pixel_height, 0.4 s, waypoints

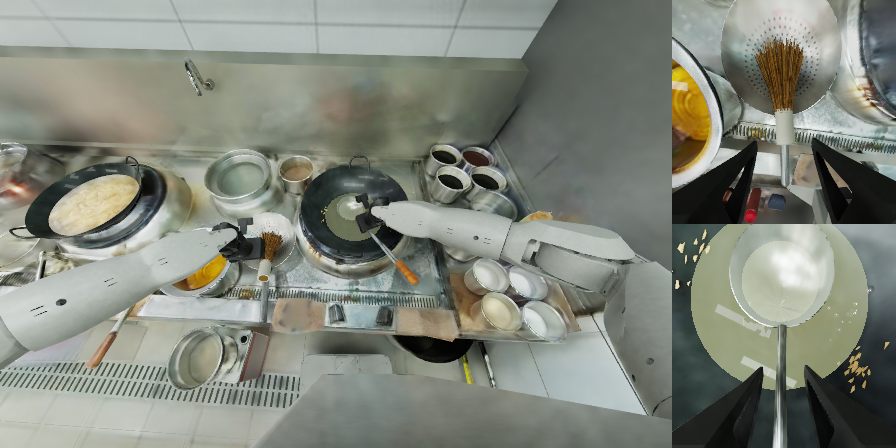R 122 740 470, -14 93 33, 92 -1 40, 48. L -285 682 311, -1 97 24, 100 -1 9, 65. Base. Camera 846, 0 84 54, 100 0 0

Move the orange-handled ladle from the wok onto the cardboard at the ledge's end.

R364225106500501501452 L254254164500500500501 B500500500
